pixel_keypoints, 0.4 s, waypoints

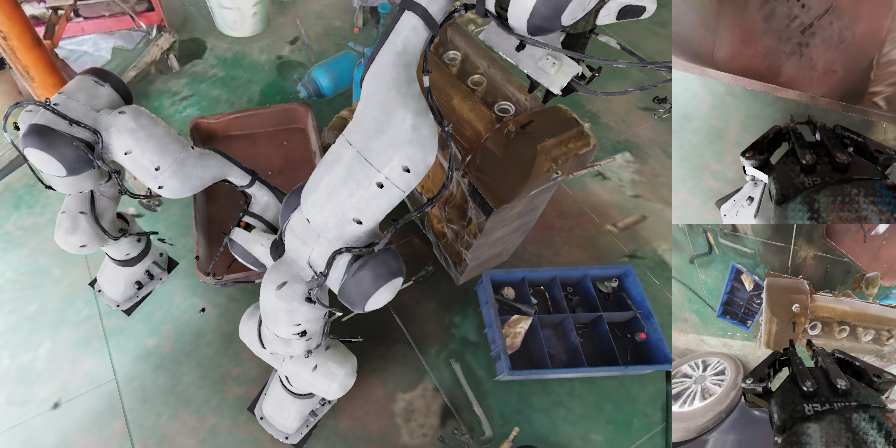R 341 -221 717, 20 35 91, -61 -68 40, 26. L -135 160 1201, -10 31 95, 90 -38 22, 28. Camera 1198, 0 -51 -86

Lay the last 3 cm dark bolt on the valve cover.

R724220500716314499692289501 L449521380454540389446544393
